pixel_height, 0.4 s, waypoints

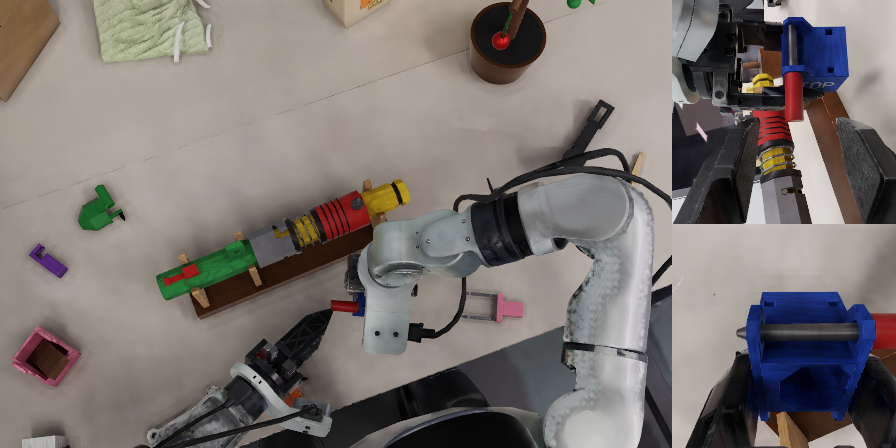R 44 887 196, -14 99 -1, -99 -14 4, 40. L -17 856 142, 66 23 71, -16 97 -17, 42. Camera 940, 0 96 30, 100 0 0

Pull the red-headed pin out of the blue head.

R373286053500500500460 L335308082502499500499
